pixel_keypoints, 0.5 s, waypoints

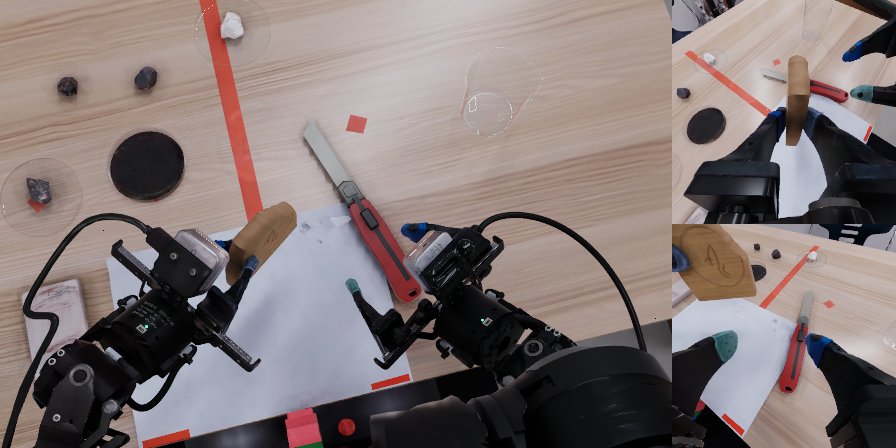R 44 33 826, -66 -47 58, 70 -67 26, 72. L -87 29 788, 56 -50 66, 77 62 -17, 16. Camera 912, 0 -25 -97

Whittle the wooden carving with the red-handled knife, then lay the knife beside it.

R621646524529586561592526546 L229698567328597562314578558
